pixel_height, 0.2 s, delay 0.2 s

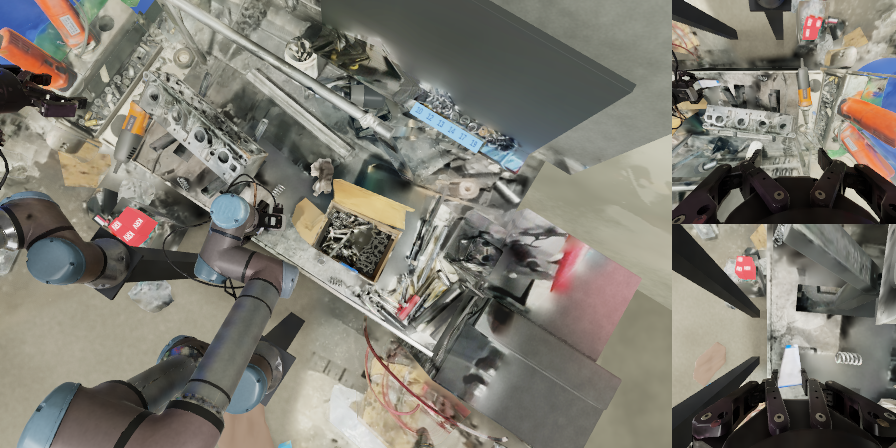R -232 1113 128, 0 100 0, 55 0 84, 38. L -554 749 366, 28 86 42, -84 1 55, 88. Camera 1170, 0 99 12, 100 0 0

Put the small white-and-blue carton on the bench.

R258226057500499500512
